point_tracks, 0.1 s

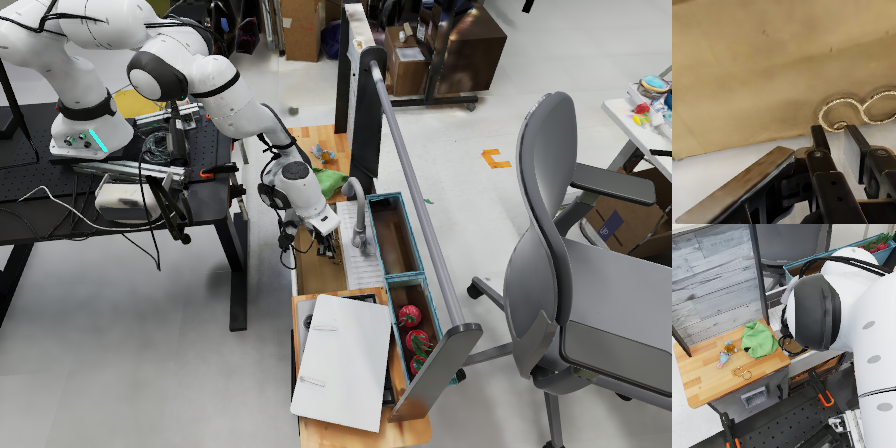R -14 90 1245, 26 65 71, 11 -75 65, 19. Camera 1160, 0 -61 -79
0: (320.3, 228.1, 1.160)
1: (330.7, 258.1, 1.232)
2: (332.2, 248.2, 1.257)

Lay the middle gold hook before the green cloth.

0: (320.5, 228.3, 1.161)
1: (330.9, 258.2, 1.234)
2: (332.4, 248.5, 1.259)
